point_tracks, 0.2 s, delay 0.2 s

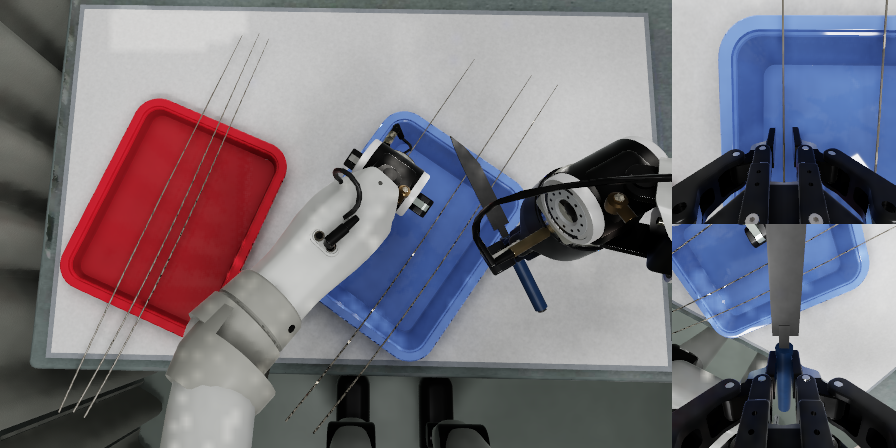R 201 29 603, -3 27 96, 87 -46 15, 15. L 80 -61 812, 11 -5 99, 82 57 -6, 20. Camera 837, -1 -15 -99
0: (561.2, 220.7, 0.488)
1: (502.1, 257.1, 0.601)
2: (527.9, 242.5, 0.606)
10: (388.2, 182.0, 0.693)
11: (399.9, 191.3, 0.811)
12: (378.2, 176.5, 0.814)

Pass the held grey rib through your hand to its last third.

0: (561.4, 225.4, 0.489)
1: (508.2, 257.8, 0.603)
2: (522.8, 249.6, 0.606)
10: (388.9, 182.8, 0.671)
11: (395.8, 188.0, 0.789)
12: (384.7, 180.1, 0.790)
